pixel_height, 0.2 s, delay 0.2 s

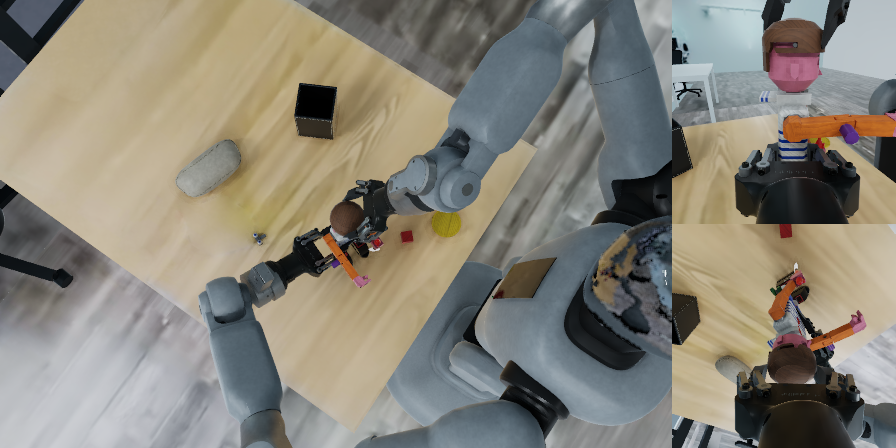R 6 1067 256, -50 87 -1, 2 0 -100, 68. L 7 1201 256, 79 27 54, 57 -1 -82, 38. Camera 1356, -1 97 22, 100 1 0

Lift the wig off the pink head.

R347218289500500500463 L347233155500500500462
